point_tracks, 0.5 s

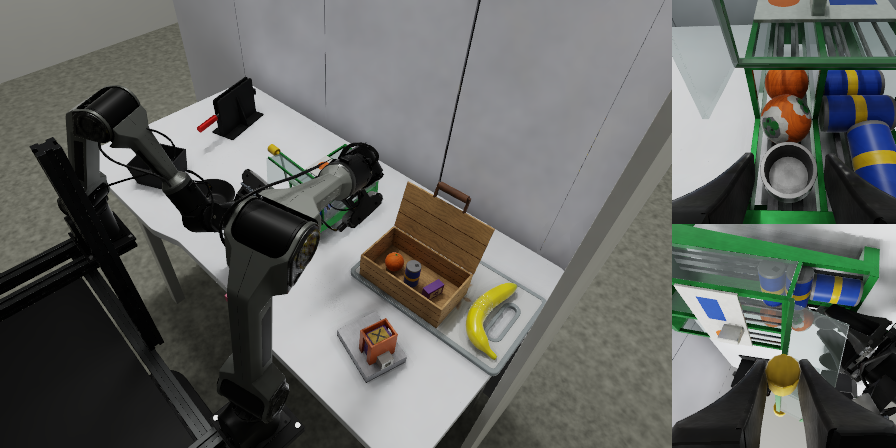R -24 -75 958, -25 9 96, -71 66 -25, 21. L -133 -28 1092, 63 -6 77, 67 54 -51, 49. Camera 836, 0 -69 -73
0: (339.5, 177.0, 0.843)
1: (331.3, 181.7, 0.963)
2: (317.2, 194.2, 0.953)
10: (238.9, 214.2, 1.000)
11: (288.6, 219.8, 1.075)
12: (270.7, 204.3, 1.110)

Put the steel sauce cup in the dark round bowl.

0: (339.5, 177.0, 0.843)
1: (330.9, 182.0, 0.963)
2: (317.6, 193.8, 0.954)
10: (239.3, 214.2, 1.000)
11: (288.2, 219.2, 1.076)
12: (271.8, 204.9, 1.108)
